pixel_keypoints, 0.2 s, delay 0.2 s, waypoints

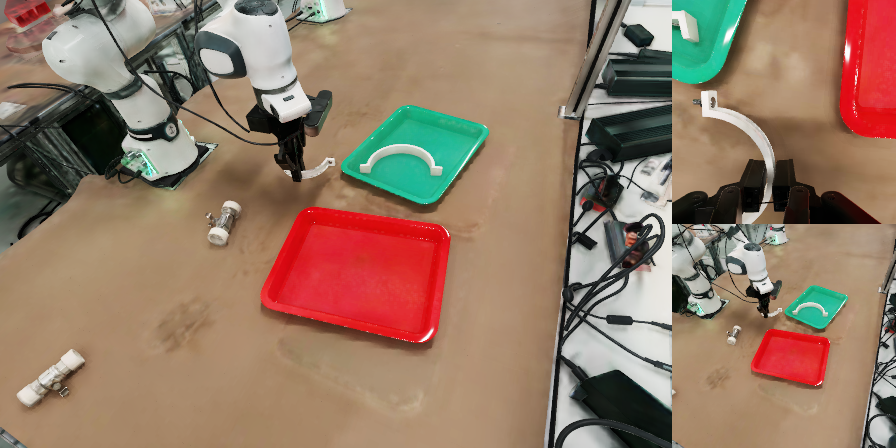R -89 -125 885, 13 65 75, -25 75 -61, 6. Camera 642, -12 -65 -75

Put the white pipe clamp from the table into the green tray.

R461326465472391467471399471
